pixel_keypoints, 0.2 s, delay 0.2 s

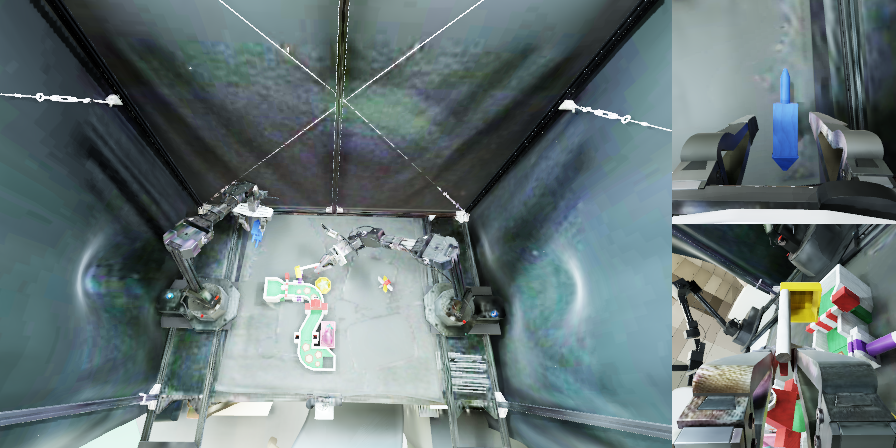R -72 171 1125, -86 50 -11, -19 -11 98, 5. L -336 15 1244, -8 70 71, -99 -15 3, 50. Camera 1226, 2 -45 -90

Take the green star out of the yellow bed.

R519530499494559513493558503 L425481481419510484438514484
